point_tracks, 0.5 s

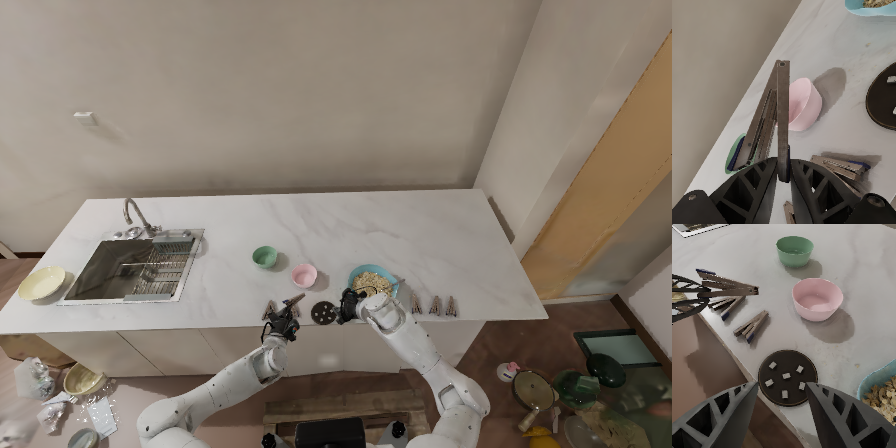R 7 295 1183, -55 11 83, 65 -58 50, 32. L -186 329 1237, 11 -44 89, 54 78 32, 8. Camera 1250, -2 -69 -72
0: (357.7, 307.7, 1.084)
1: (333.4, 309.4, 1.170)
2: (342.5, 299.4, 1.196)
10: (279.2, 332.7, 1.130)
11: (289.7, 312.1, 1.242)
12: (285.4, 307.1, 1.233)

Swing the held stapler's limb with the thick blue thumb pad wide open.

0: (343.8, 292.3, 1.089)
1: (323.2, 302.8, 1.171)
2: (329.9, 291.8, 1.199)
10: (286.1, 334.6, 1.151)
11: (301.7, 311.3, 1.246)
12: (299.6, 307.6, 1.238)
